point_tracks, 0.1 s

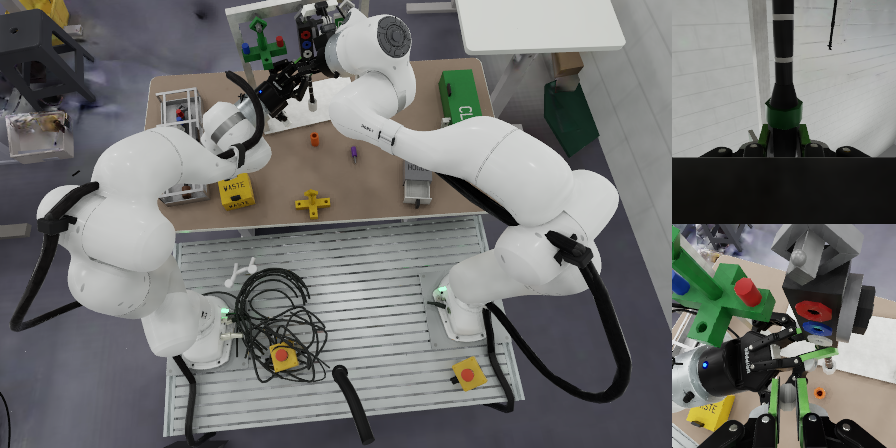R -69 -383 948, -50 -19 85, 83 -40 40, 16. L -78 -429 1029, 74 -67 2, -65 -71 26, 26. Camera 1127, -1 -34 -94
0: (332.0, 60.0, 0.847)
1: (301.8, 70.0, 0.941)
2: (314.2, 66.5, 0.955)
10: (273.2, 93.0, 1.028)
11: (301.2, 57.9, 1.035)
12: (312.1, 68.3, 1.023)

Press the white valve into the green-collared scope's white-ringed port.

0: (335.1, 59.5, 0.853)
1: (306.7, 70.6, 0.950)
2: (313.5, 68.7, 0.959)
10: (273.1, 92.9, 1.027)
11: (304.3, 60.8, 1.032)
12: (309.0, 65.4, 1.027)
